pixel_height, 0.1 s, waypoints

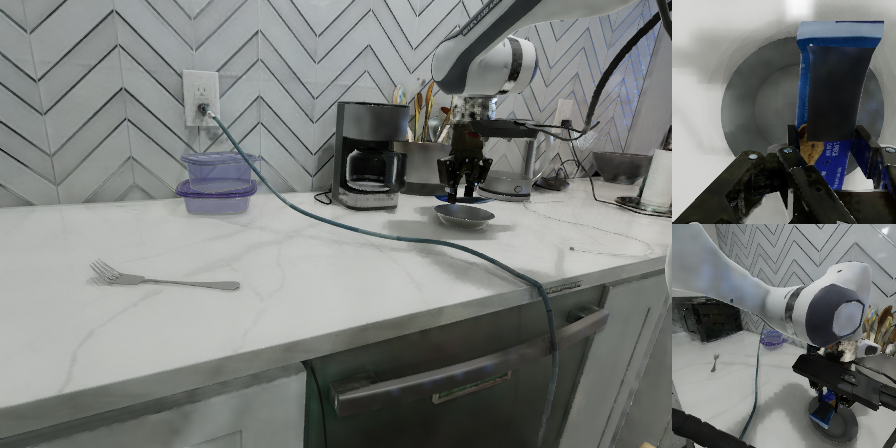R 291 192 813, 2 100 0, -91 2 -42, 43. Camera 251, 2 31 95, 100 -6 0

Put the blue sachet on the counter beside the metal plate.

R430192079510500507460
